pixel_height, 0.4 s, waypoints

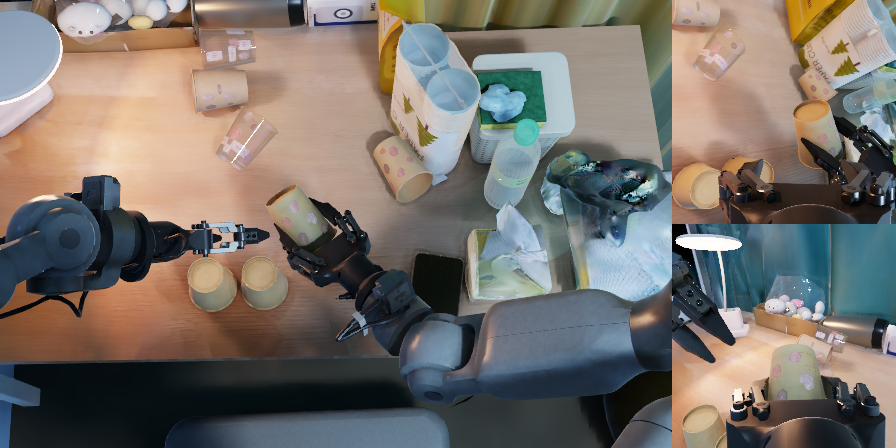R -55 1163 376, -60 39 70, 77 4 64, 61. L -125 1124 334, 62 74 26, 79 -60 -13, 88. Camera 1336, 0 95 30, 100 0 0

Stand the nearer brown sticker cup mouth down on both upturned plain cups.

R293227184510490506493 L250225229490493492501
